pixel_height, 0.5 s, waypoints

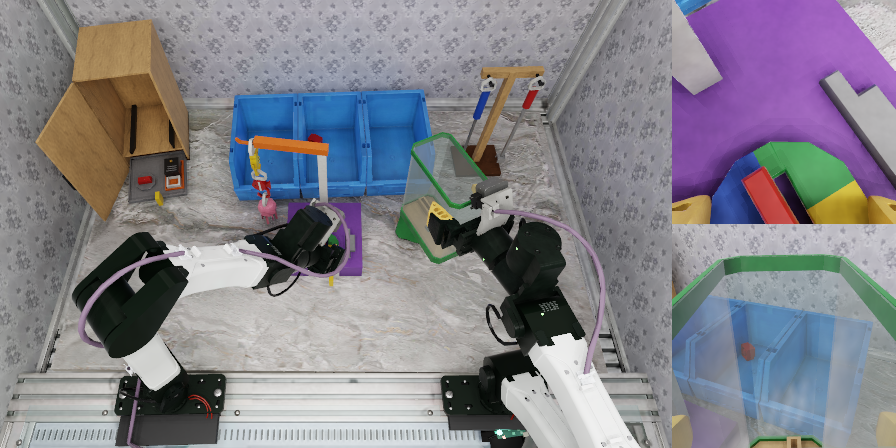R 203 669 426, -42 12 90, 91 0 42, 76. L -26 882 449, 36 76 55, 84 0 -55, 60. Camera 943, 0 87 49, 100 0 0

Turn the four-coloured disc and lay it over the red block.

R456199274500500500459 L324240063502495498495
